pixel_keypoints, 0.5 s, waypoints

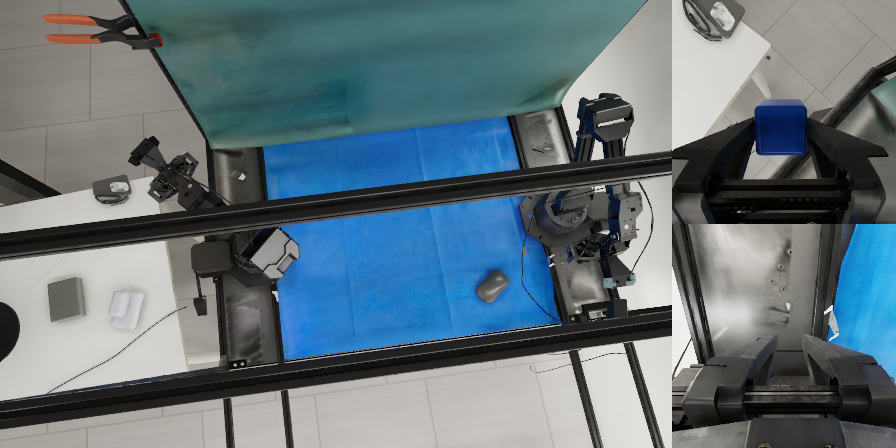R 713 96 1313, 0 35 94, -99 16 -5, 18. L -470 -134 1274, -45 -14 89, 63 -75 20, 40. Camera 1396, 0 -27 -96

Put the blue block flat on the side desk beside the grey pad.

R765530500750546500735551500 L338438503336426500325446501
